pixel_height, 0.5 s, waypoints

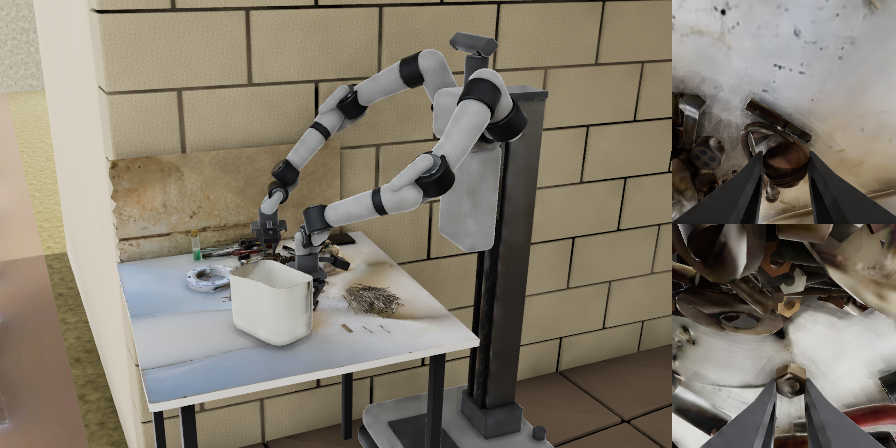R -196 818 1987, 0 100 1, -99 0 -15, 19. L -72 808 1648, -1 100 1, 43 1 -90, 30. Camera 832, 0 34 94, 100 0 0

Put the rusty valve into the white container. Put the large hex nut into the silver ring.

R262246051496494510481 L310268111508434496470
